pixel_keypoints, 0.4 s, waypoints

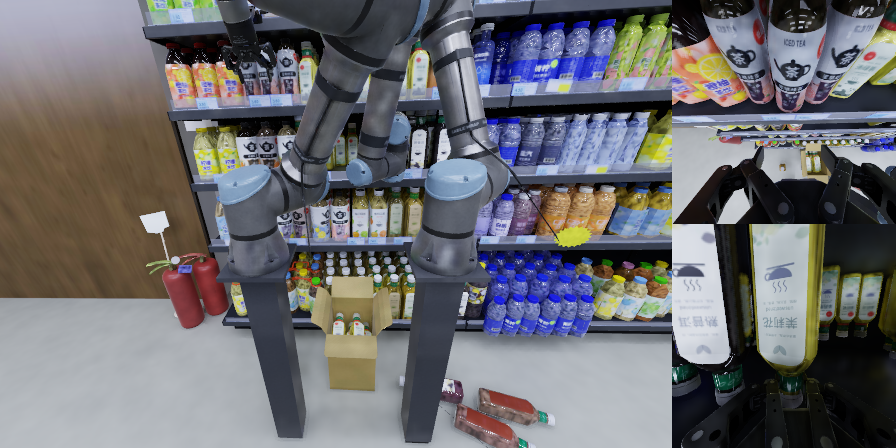R 232 -402 1009, 20 -45 87, -98 -5 20, 31. L -252 -453 837, 7 57 82, 100 -1 -8, 88. Camera 256, -4 -90 -43

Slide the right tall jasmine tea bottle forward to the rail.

R560351496565346500555347497
